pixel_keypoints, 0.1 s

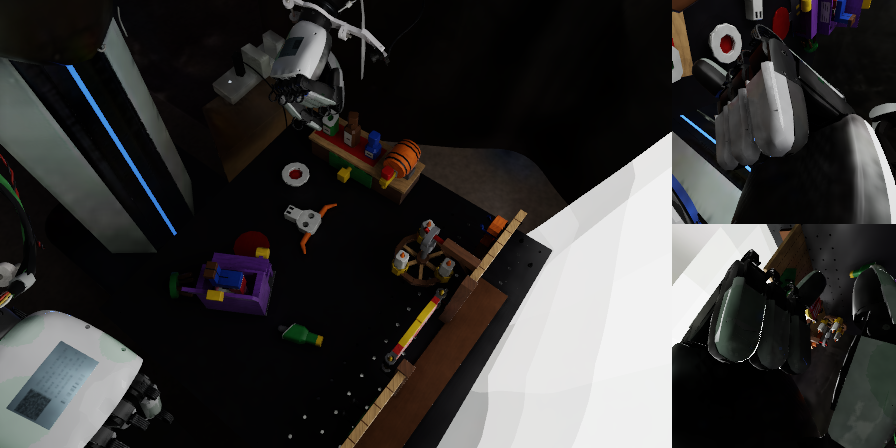R -199 157 426, 24 13 96, -82 -50 28, 24, tips 38 96 70, 40 47 74, 24 75 5, 40 72 -8, 55 71 -20. L -17 -180 763, 10 55 83, -59 71 -39, 29, tips 17 -100 81, 18 -44 82, 14 -73 18, 31 -74 7, 48 -74 -3. Camera 665, 0 -48 -88

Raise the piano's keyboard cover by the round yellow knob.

R164812500305777498268730501t500500500 L475227454477344452500315457t500500500i500500500m500500500
